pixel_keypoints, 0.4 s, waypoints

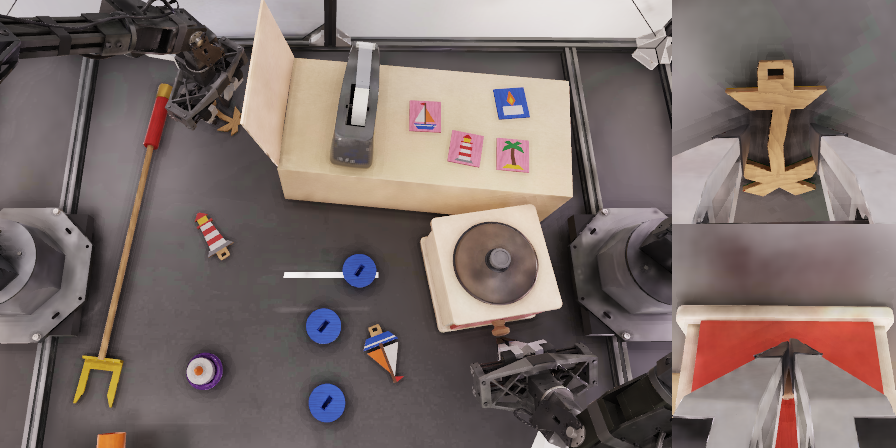R 236 167 717, -10 -25 96, -98 17 -6, 0. L -201 -193 879, -1 30 95, 53 -81 26, 33. Camera 795, 1 -30 -95

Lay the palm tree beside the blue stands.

R707736509672663508658667508 L365276510384330504377343513
